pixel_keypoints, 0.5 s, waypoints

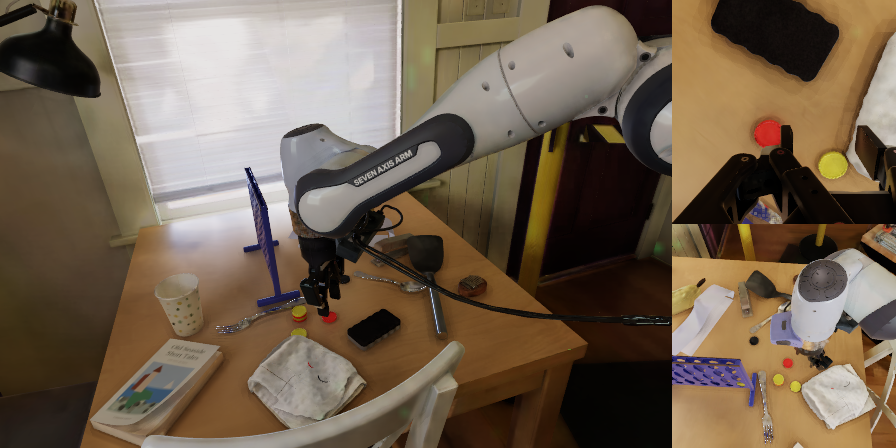R -13 154 803, 12 88 46, -40 47 -79, 50. Camera 595, -7 -88 -47

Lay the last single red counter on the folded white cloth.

R487538569496596563489625568
